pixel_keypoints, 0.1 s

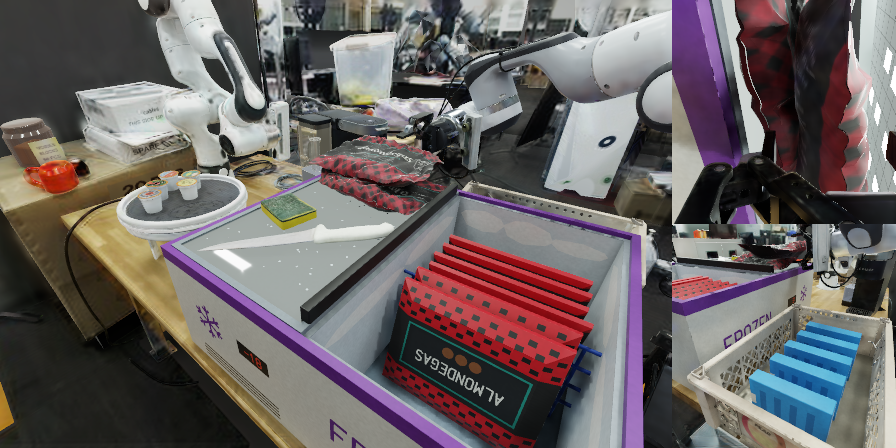R 153 -166 773, -78 44 -43, -15 -81 -57, 80. Camera 553, -1 -87 -50

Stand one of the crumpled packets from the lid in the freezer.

R597372498564415487563381516
